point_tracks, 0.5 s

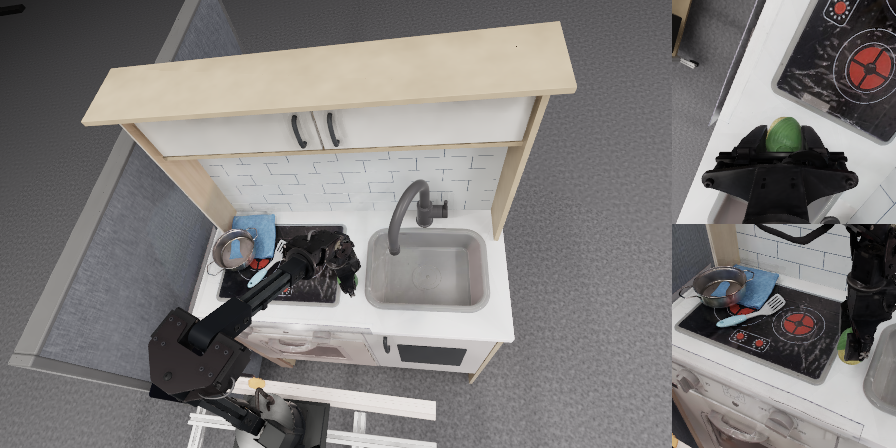R 17 104 746, 19 49 85, -35 -78 53, 34. Camera 764, -19 -49 -85
0: (332.4, 250.9, 0.644)
1: (349.9, 290.2, 0.732)
2: (339.9, 266.4, 0.760)

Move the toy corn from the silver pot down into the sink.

0: (373.5, 259.1, 0.624)
1: (384.1, 297.0, 0.714)
2: (377.8, 274.2, 0.738)
